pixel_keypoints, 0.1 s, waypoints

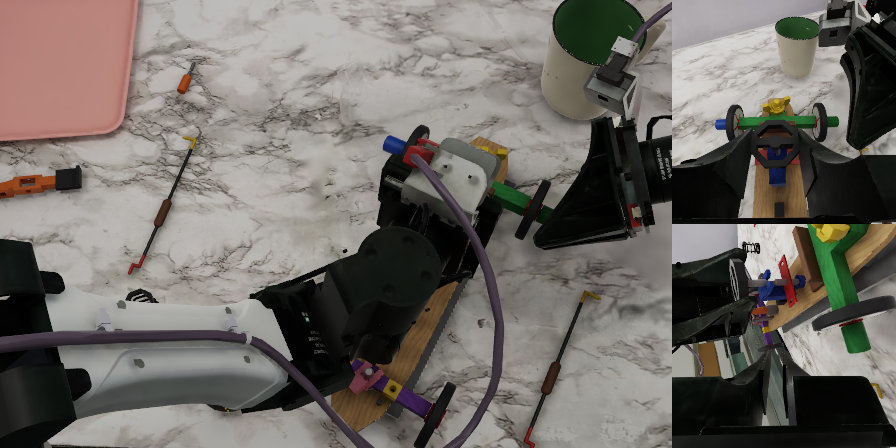R 200 6 621, -89 19 42, 45 14 88, 13. L 115 -34 620, 50 -73 46, 86 44 -25, 46. Camera 697, -5 -41 -91

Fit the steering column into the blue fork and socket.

R851472499709508503714513497 L561598510645471514595436508
